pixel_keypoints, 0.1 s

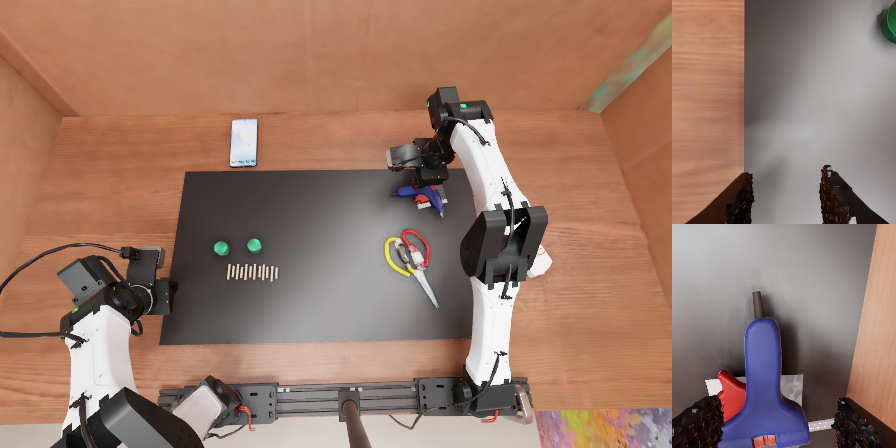R 196 -119 867, -19 29 94, -12 -96 27, 52. L -369 138 762, -2 -5 100, 100 -2 2, 30. Camera 853, 1 -36 -93

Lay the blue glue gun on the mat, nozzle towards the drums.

R601393501579450498574406501 L300617500342594500319595500
